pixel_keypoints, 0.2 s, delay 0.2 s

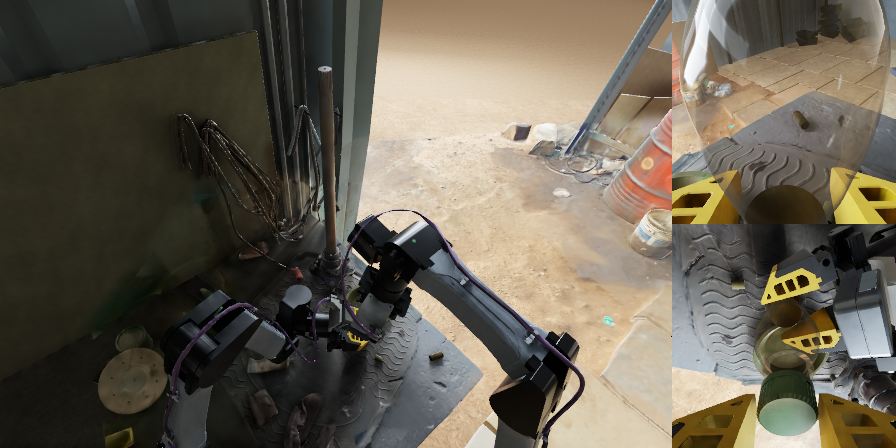R 83 174 714, -13 58 80, -89 -44 17, 27. L 70 250 814, 99 11 8, -4 78 -63, 40. Camera 867, 2 -69 -73

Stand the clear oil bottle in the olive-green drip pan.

R552589517541629518533622512 L479649500529669508529644492
